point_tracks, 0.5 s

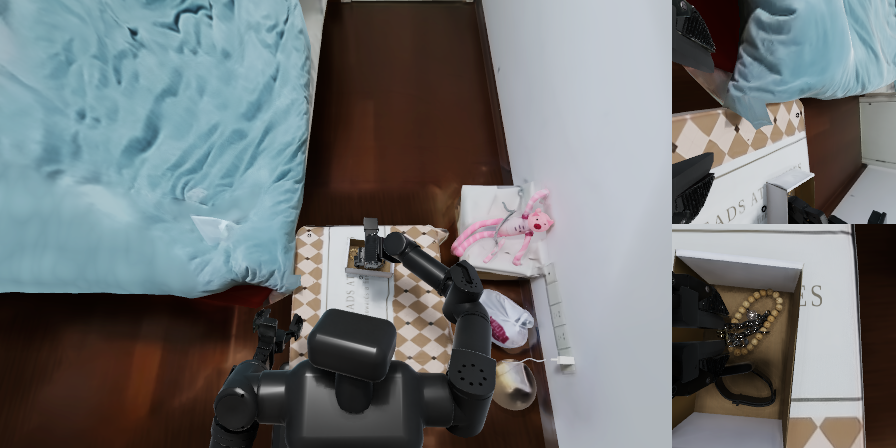R 111 155 1466, -4 29 96, 100 4 3, 13. L -178 292 1294, 14 -49 86, 98 16 -8, 82. Camera 1445, -1 -41 -91
0: (368.6, 257.9, 1.351)
1: (360.7, 264.1, 1.465)
2: (369.1, 264.4, 1.466)
10: (273.4, 336.2, 1.191)
11: (298.2, 312.5, 1.290)
12: (268.9, 307.3, 1.298)

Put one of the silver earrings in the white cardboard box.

0: (368.2, 258.4, 1.352)
1: (360.6, 264.5, 1.467)
2: (368.6, 264.8, 1.467)
